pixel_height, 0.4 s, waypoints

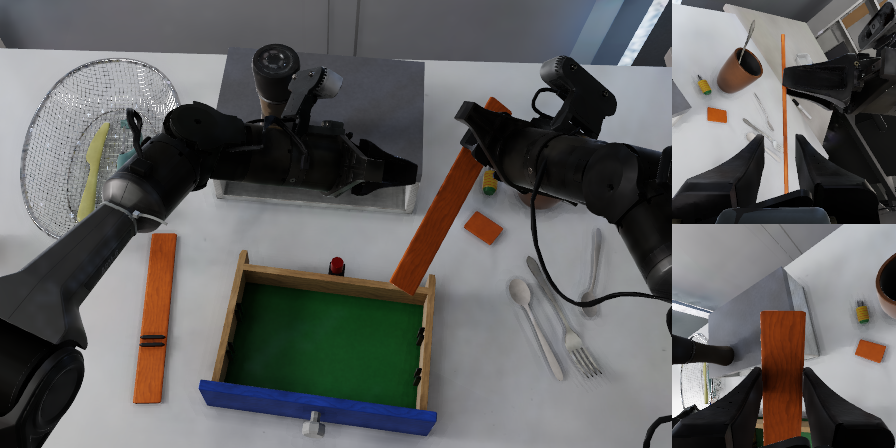R 179 619 442, -32 70 64, 79 57 -23, 33. L 81 615 406, 91 38 14, 39 -72 -57, 26. Camera 861, 2 87 48, 100 -3 0

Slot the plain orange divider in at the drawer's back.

R487140249503501500467 L399176244499503500499
